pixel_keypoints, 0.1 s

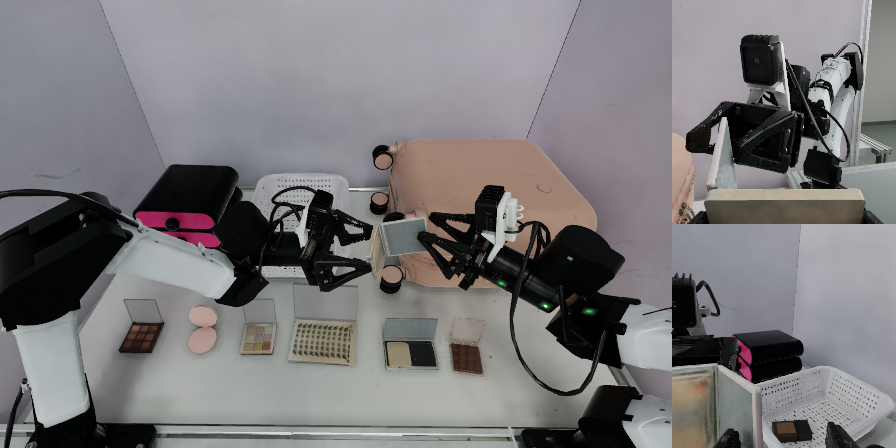R 148 7 532, -82 -48 31, 57 -61 55, 42. L 48 37 515, 94 -3 -34, -24 64 -73, 69. Camera 682, 0 -75 -67

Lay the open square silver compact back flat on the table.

R669557543588540507592513500 L460536502527564512535512492
